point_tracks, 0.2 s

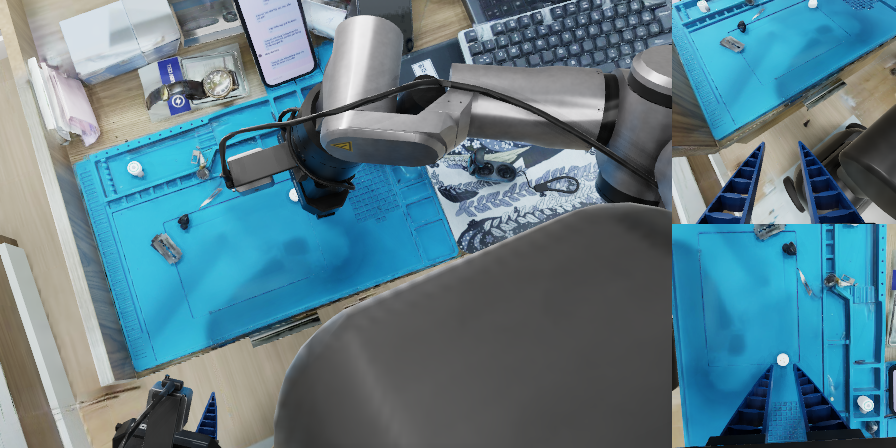R -46 -49 869, -27 27 93, -34 -92 17, 25. L -179 220 839, 14 -50 86, 98 20 -4, 40. Camera 884, 0 -18 -98
0: (324.0, 152.6, 0.758)
1: (306.7, 202.4, 0.866)
2: (295.4, 171.1, 0.873)
10: (158.6, 477.3, 0.736)
11: (216.5, 403.9, 0.838)
12: (170.5, 393.9, 0.840)

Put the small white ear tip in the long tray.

0: (320.7, 159.3, 0.777)
1: (304.5, 207.2, 0.885)
2: (293.5, 176.8, 0.892)
10: (158.5, 477.5, 0.736)
11: (216.7, 404.0, 0.837)
12: (170.3, 394.0, 0.840)
